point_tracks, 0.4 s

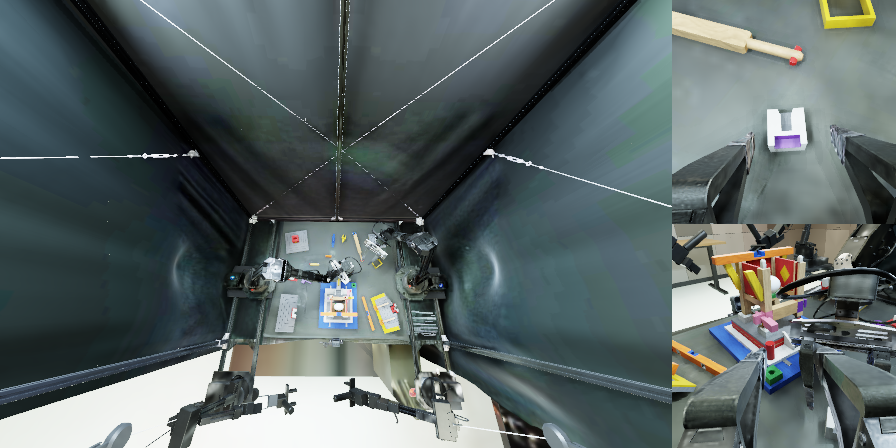R 173 216 1096, -62 70 -36, -78 -58 24, 33. L 86 273 1207, 66 -15 74, 57 74 -36, 57. Camera 1234, 1 -43 -90
0: (377.4, 246.2, 1.139)
1: (369.8, 264.5, 1.089)
2: (362.3, 258.8, 1.102)
10: (337.1, 273.5, 1.118)
11: (353.2, 272.1, 1.193)
12: (345.9, 262.1, 1.220)

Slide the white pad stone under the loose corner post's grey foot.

0: (377.4, 246.2, 1.138)
1: (369.9, 264.5, 1.089)
2: (362.2, 258.7, 1.102)
10: (337.2, 273.3, 1.121)
11: (351.1, 269.1, 1.204)
12: (347.7, 264.5, 1.216)
